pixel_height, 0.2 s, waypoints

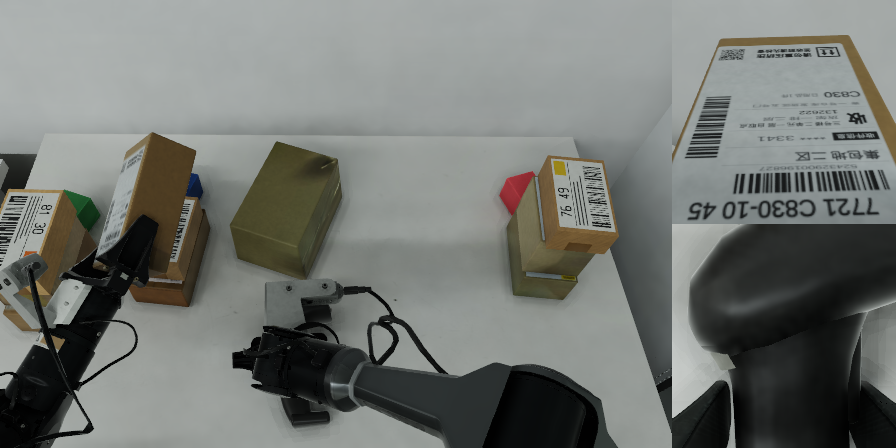R -44 752 273, -2 94 35, 100 0 8, 53. L -220 538 336, 33 -8 94, 61 -74 -28, 83. Camera 779, 2 83 55, 100 -3 0

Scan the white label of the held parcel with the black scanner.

R289351050500500502459 L131237242500500500459
